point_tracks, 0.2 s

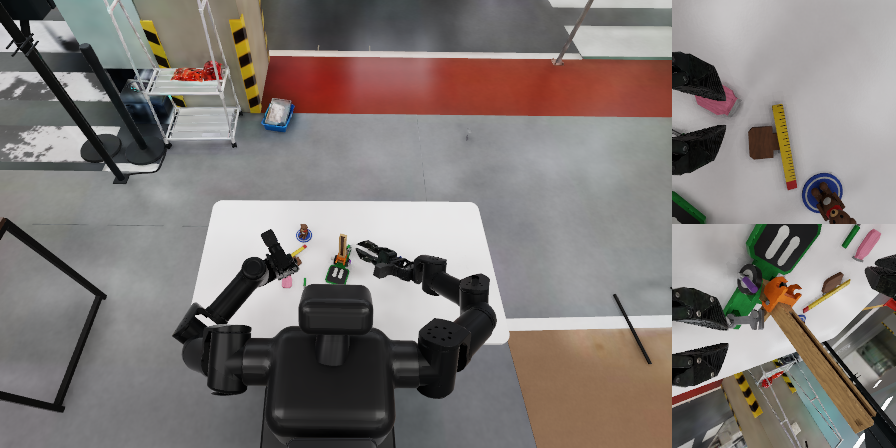R 93 93 1520, -72 -34 61, 19 -94 -29, 17. L -185 194 1465, -1 32 95, 87 -47 17, 30. Camera 1384, 1 -54 -84
0: (382.3, 258.5, 1.446)
1: (357.9, 251.0, 1.525)
2: (359.8, 242.7, 1.514)
10: (285.1, 267.0, 1.351)
11: (294.3, 270.4, 1.469)
12: (282.9, 276.6, 1.460)

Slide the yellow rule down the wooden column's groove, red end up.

0: (382.2, 258.5, 1.446)
1: (357.9, 250.9, 1.525)
2: (359.8, 242.8, 1.514)
10: (285.7, 262.7, 1.356)
11: (294.5, 266.3, 1.474)
12: (284.6, 274.0, 1.464)
